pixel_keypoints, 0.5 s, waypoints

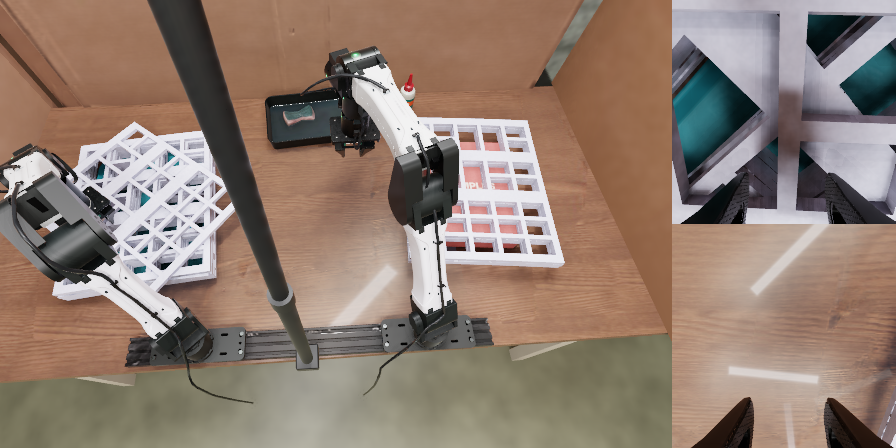R 37 -166 869, 0 42 91, 100 -7 3, 38. L -554 6 886, -5 43 90, 57 -73 38, 40. Camera 873, -1 -47 -88

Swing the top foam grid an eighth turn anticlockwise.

R510341499495395499522392499 L239467506280488506257519503
